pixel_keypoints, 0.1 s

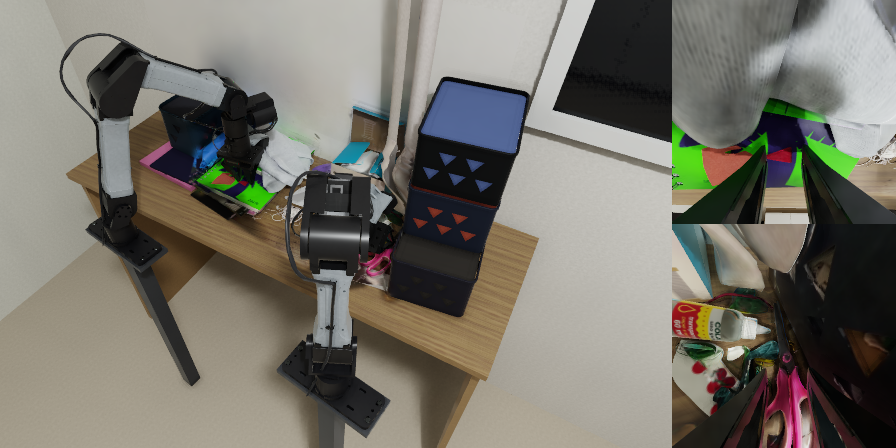R 110 33 1106, 59 20 79, 71 33 -62, 39. L -237 -121 1244, 1 70 71, 93 25 -26, 35. Camera 869, 1 -69 -73

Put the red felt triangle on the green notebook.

R524516514543524511560536514 L401359481418421483397413484
